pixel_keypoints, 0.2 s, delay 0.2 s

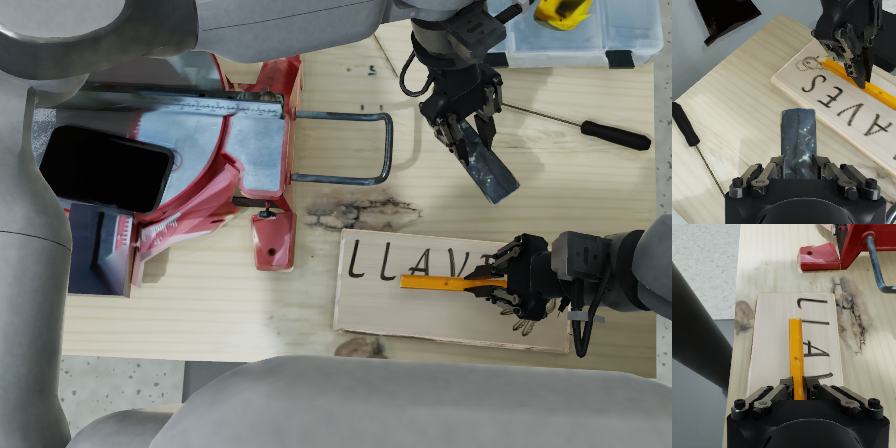R 159 71 967, -50 14 86, 6 -98 19, 13. L 166 -83 968, 29 56 77, -81 58 -11, 31. Camera 1029, 0 -19 -98

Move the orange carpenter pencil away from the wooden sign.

R760557501681572504684548502 L607227436612360443641329442
